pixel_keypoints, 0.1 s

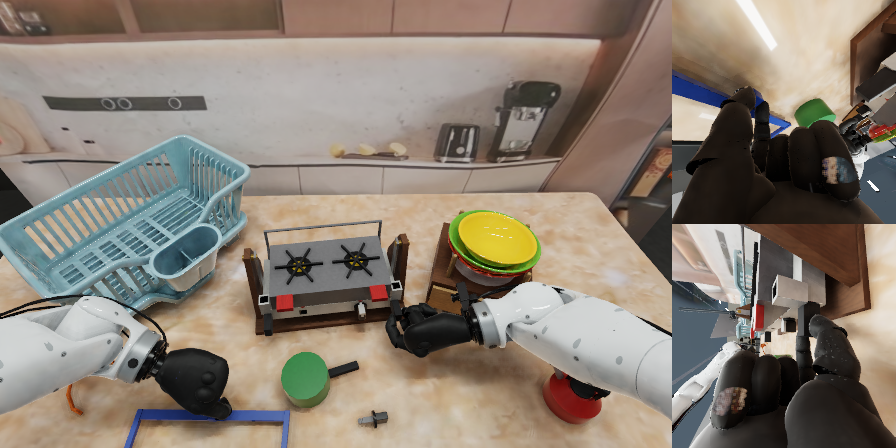R 117 183 714, -40 -2 92, 89 -22 39, 15, tips -1 -137 182, -3 -158 180, -10 -140 106, 3 -137 95, 18 -130 87. L -211 314 630, 0 83 56, 100 1 -1, 12, tips 2 143 177, 1 165 174, -15 141 92, 4 140 85, 17 139 82. Camera 692, -1 -70 -71

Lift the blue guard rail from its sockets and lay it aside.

R599666500555641504564636496t500500500i500499500 L367712509386774508375774508t500500500i500500500
